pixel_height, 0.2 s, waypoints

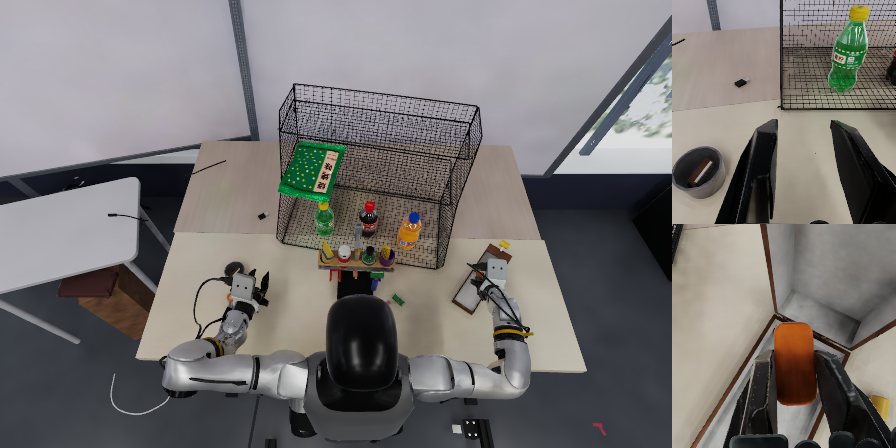R 413 980 457, 10 70 70, 99 1 -15, 23. L -201 867 421, 20 24 95, 98 1 -21, 30. Camera 1027, 0 83 55, 100 1 0

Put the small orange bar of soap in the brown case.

R480282029499500502477 L260274160500500500501
